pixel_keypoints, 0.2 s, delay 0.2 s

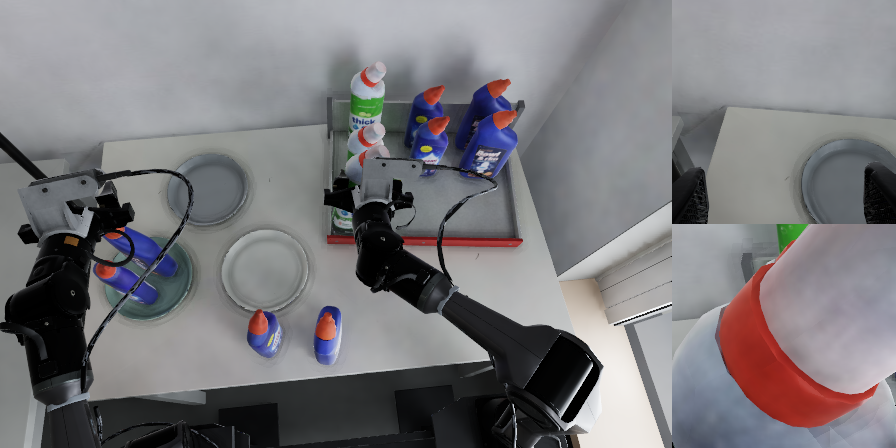R 46 -78 827, -9 -56 83, 99 3 13, 67. L -365 -42 699, -21 -61 76, 97 -22 9, 65. Camera 974, 0 -39 -92

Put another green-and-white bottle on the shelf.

R536485513514421509549421496 L236537500285448501223467500
